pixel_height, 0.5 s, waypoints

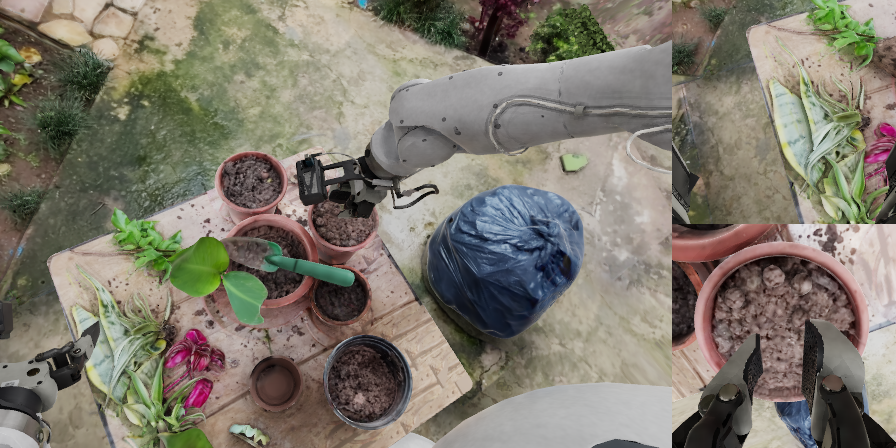R 126 737 401, -29 96 -5, -13 1 99, 25. L -273 661 148, -18 58 80, 97 -1 22, 121. Camera 890, 14 89 44, 99 -15 0

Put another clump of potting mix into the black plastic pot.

R340202149501498499501
